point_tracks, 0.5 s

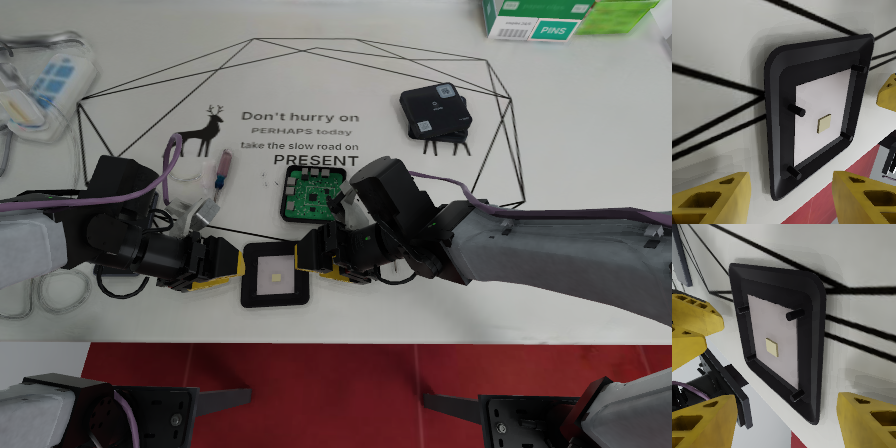R -34 66 533, -77 32 55, 63 31 71, 52. L -164 75 533, 67 31 67, 74 -34 -58, 41. Camera 555, 0 -41 -91
0: (379.2, 243.9, 0.467)
1: (297.2, 261.4, 0.508)
2: (328.8, 271.6, 0.558)
10: (149.0, 252.8, 0.453)
11: (241.2, 267.5, 0.515)
12: (219.0, 277.7, 0.551)

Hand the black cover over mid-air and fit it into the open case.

0: (367.7, 248.7, 0.484)
1: (289.2, 265.3, 0.525)
2: (321.1, 275.7, 0.575)
10: (164.5, 258.7, 0.472)
11: (251.0, 272.3, 0.536)
12: (228.7, 281.9, 0.571)
